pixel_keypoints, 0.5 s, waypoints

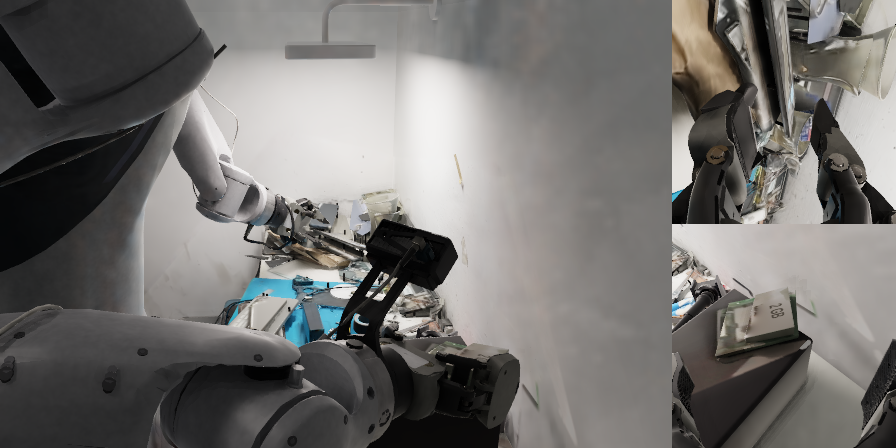R 111 124 527, 65 0 76, 74 23 -64, 121. L -35 13 1195, 70 30 65, 42 -91 -4, 34. Camera 483, 0 -94 -33

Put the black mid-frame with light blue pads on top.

L443492498491494499481533499
